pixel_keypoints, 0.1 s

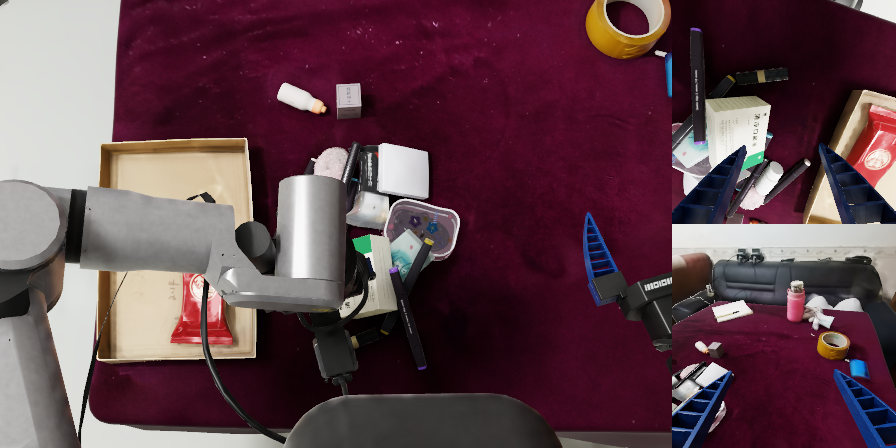R 335 -11 932, -26 -85 46, 96 -26 7, 102. L -21 88 1049, 1 25 97, -95 29 -7, 71. Camera 1151, 0 -23 -97

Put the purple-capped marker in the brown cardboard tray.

L537598515498639513570606513
